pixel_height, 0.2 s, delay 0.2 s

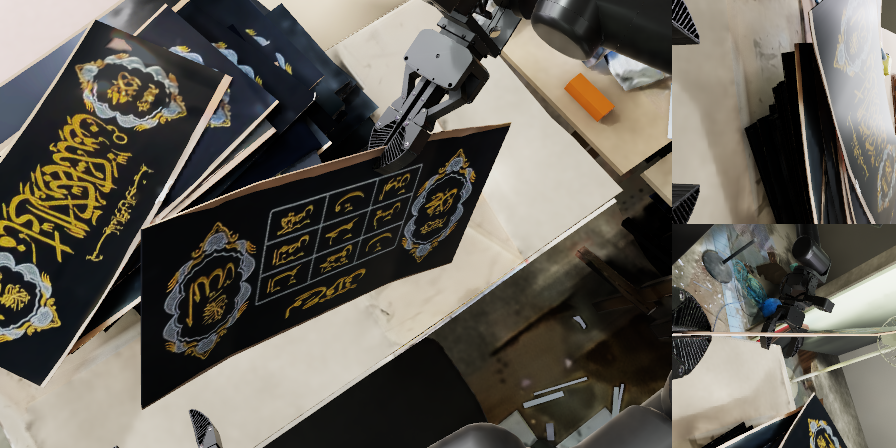R 54 660 248, -55 42 -72, -62 37 69, 2. L -257 883 -65, -37 57 74, 90 2 44, 105. Camera 1021, 0 97 25, 100 0 0

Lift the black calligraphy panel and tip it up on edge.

R369128377451525529498
